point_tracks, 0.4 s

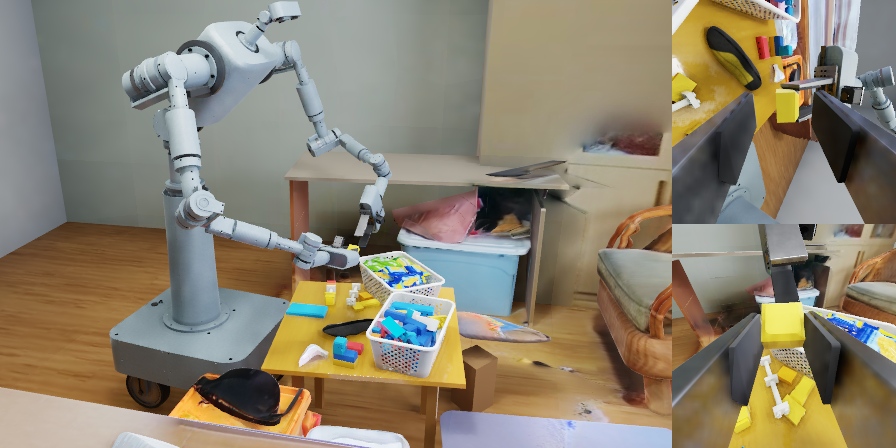R 46 91 1966, 46 -6 89, 88 17 -44, 31. L 85 48 2015, -31 75 -59, -24 -66 -71, 44. Camera 983, 0 -94 -34
0: (332.9, 255.5, 1.860)
1: (343.1, 250.2, 1.977)
2: (356.9, 253.2, 1.955)
10: (370.9, 212.1, 2.086)
11: (359.3, 232.2, 1.992)
12: (363.2, 244.4, 2.038)

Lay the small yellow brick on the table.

0: (333.1, 255.5, 1.860)
1: (344.2, 250.5, 1.976)
2: (356.0, 253.0, 1.956)
10: (369.1, 212.7, 2.082)
11: (357.1, 233.5, 1.990)
12: (361.6, 245.4, 2.035)
